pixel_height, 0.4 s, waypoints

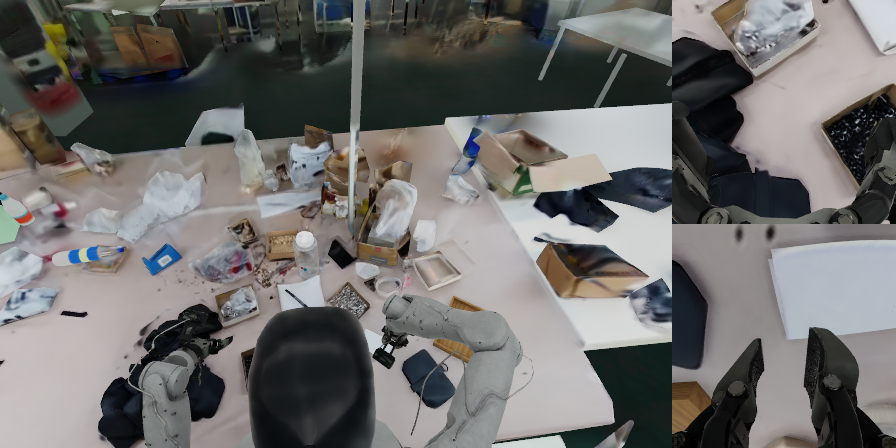R 179 1190 508, -1 100 0, -80 0 60, 32. L -433 1040 482, 14 61 78, 98 2 -19, 120. Camera 1230, -2 73 68, 100 3 0

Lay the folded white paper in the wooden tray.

R394344032501483500499
